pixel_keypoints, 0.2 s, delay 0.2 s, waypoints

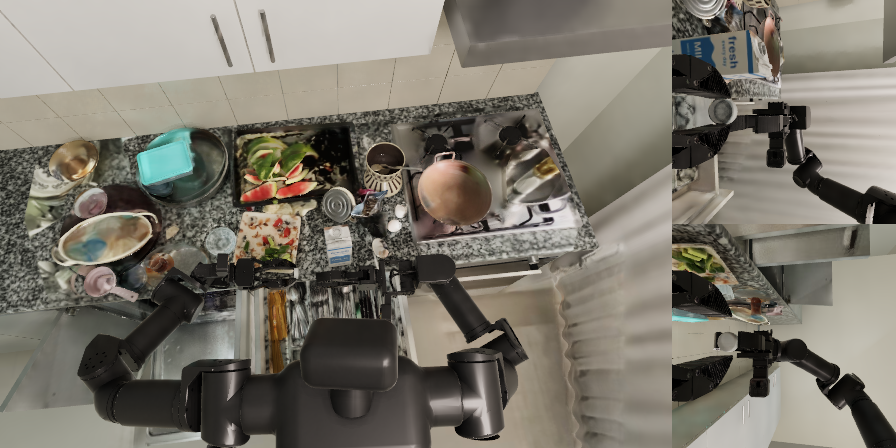R -45 160 1099, -100 4 0, -2 -38 -92, 44. L -126 143 1101, 99 1 14, 5 92 -38, 30. Camera 1262, -2 -38 -93

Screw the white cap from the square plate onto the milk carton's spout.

R521581501480588501479579501 L417582510458585506458575496
